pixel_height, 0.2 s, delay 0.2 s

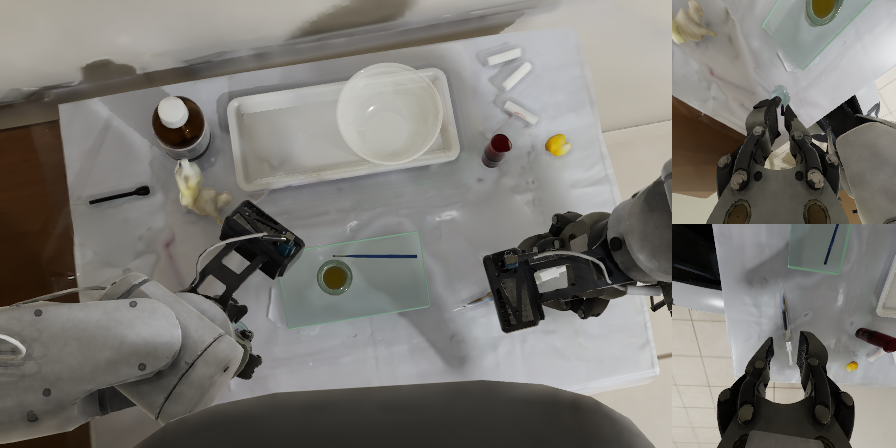R 199 936 145, -41 91 -8, -24 -3 97, 32. L -101 923 87, 10 99 14, 81 0 -59, 3. Camera 997, 0 98 21, 100 0 0

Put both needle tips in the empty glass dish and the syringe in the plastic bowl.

R535277050499488494488 L223337071500500500497
